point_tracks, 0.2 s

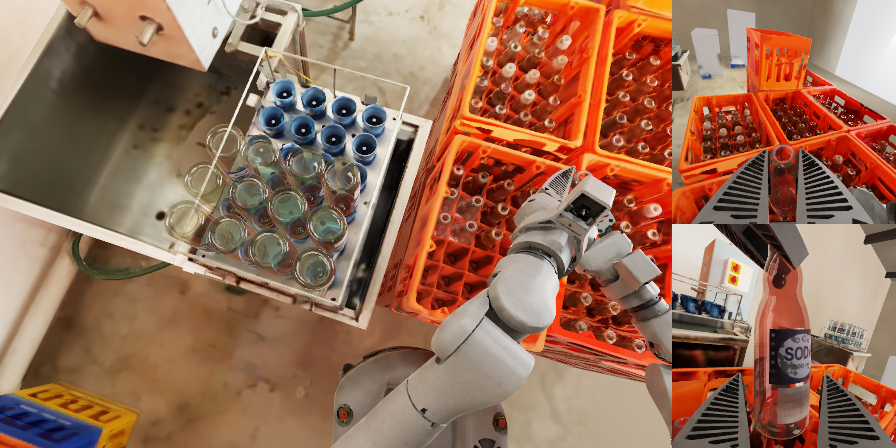R 435 -56 748, -52 -81 25, 82 -56 -12, 91. L 403 -71 617, 63 -51 59, 75 60 -28, 33. Base. Camera 1639, -1 -24 -97
0: (595.6, 245.9, 0.717)
1: (529.3, 211.9, 0.755)
2: (578.7, 180.1, 0.741)
10: (560.3, 217.5, 0.546)
11: (595.4, 190.4, 0.610)
12: (565.6, 172.3, 0.625)
base: (0.000, 0.000, 0.000)

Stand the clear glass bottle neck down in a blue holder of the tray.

0: (595.4, 246.0, 0.718)
1: (537.7, 206.5, 0.753)
2: (569.6, 186.0, 0.744)
10: (560.4, 217.3, 0.546)
11: (586.2, 184.6, 0.614)
12: (574.9, 177.7, 0.620)
base: (0.000, 0.000, -0.001)
